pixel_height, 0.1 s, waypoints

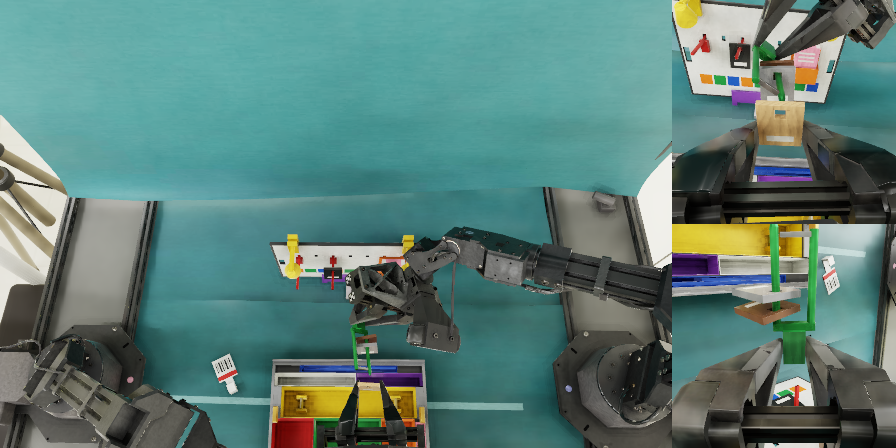R 23 831 224, -57 77 -29, -80 -59 2, 15. L 33 849 122, 2 20 98, 100 -10 0, 29. Camera 1031, -2 91 42, 100 2 0

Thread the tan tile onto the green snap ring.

R362319199500500500485 L370383179500499501489
